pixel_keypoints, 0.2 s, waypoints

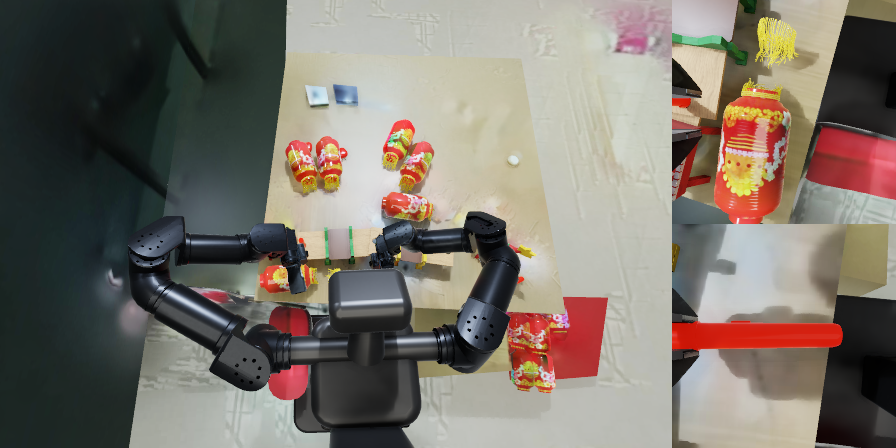R 172 183 1273, 2 47 88, -99 10 -3, 19. L -133 130 1104, 1 32 95, -98 21 -6, 25. Camera 1326, -1 -32 -95

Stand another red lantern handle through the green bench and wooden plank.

R551563446548572457542573457 L457544500454558500470553500
